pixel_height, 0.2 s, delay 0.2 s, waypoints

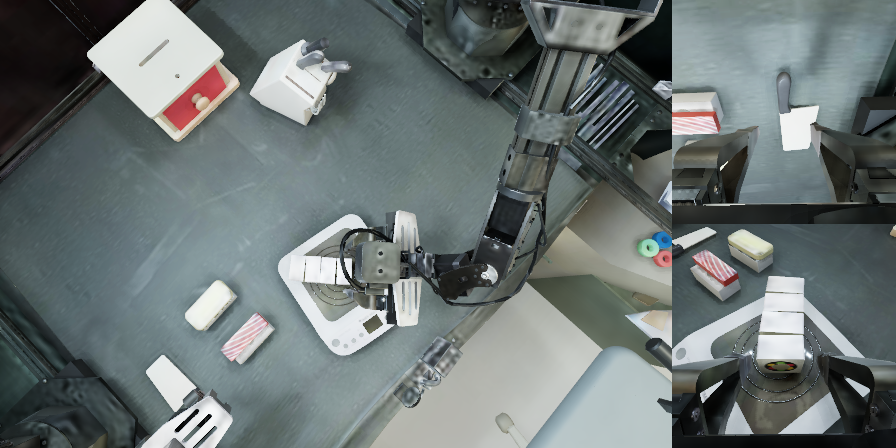R 13 647 35, -76 65 2, 2 0 100, 56. L -215 637 -164, -13 98 13, -71 0 -70, 45. Camera 710, -1 99 16, 100 1 0

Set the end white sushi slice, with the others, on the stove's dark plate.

R354268107499500500501 L188412073500500499501
